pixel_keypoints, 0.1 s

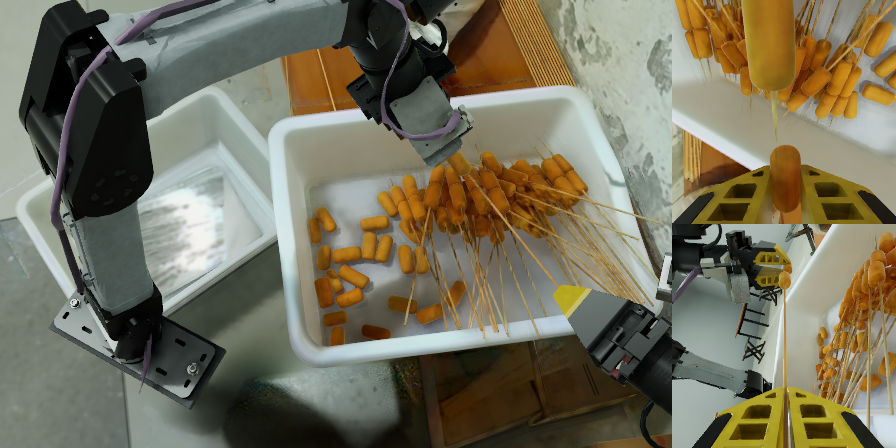R 226 72 637, -67 -57 47, 40 26 88, 2. L 98 -120 751, 38 37 85, -81 57 11, 14. Camera 802, 0 -43 -90

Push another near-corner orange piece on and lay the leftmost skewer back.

R841736500729608503730613497 L552249493574351495595328495
